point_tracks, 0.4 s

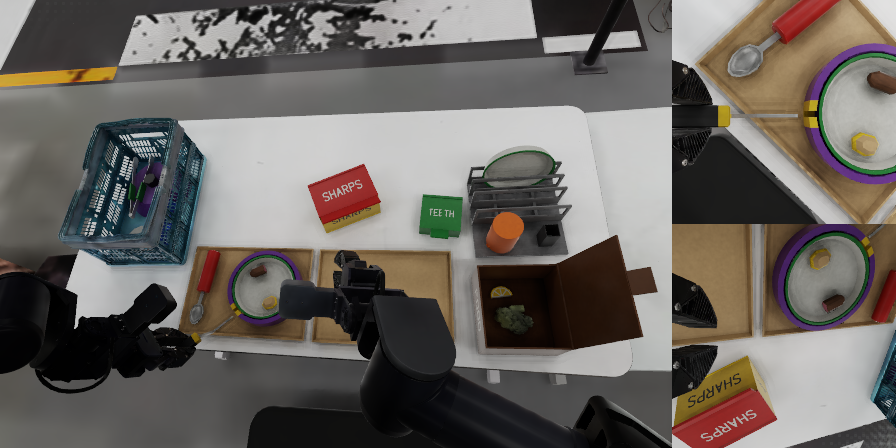R 11 83 772, -19 -17 97, 11 -98 -15, 15. L -303 244 831, 31 27 91, 63 66 -41, 20. Camera 858, -16 -41 -90
0: (357.3, 289.4, 0.656)
1: (340.9, 278.1, 0.775)
2: (343.0, 259.5, 0.770)
10: (139.0, 347.0, 0.721)
11: (188.7, 354.7, 0.822)
12: (179.0, 339.0, 0.839)

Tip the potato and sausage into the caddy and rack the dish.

0: (357.4, 288.3, 0.656)
1: (341.1, 276.9, 0.774)
2: (343.0, 258.6, 0.769)
10: (139.1, 347.0, 0.721)
11: (186.3, 350.8, 0.827)
12: (181.4, 342.9, 0.835)
